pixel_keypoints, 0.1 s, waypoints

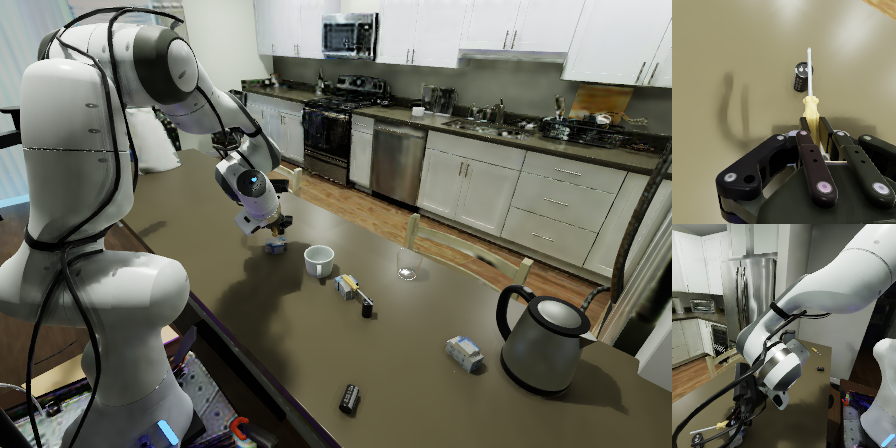R -202 13 1091, -1 33 95, 100 1 1, 17. Camera 628, 2 -87 -49

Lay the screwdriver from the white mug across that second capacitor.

R435488503438507502444507502
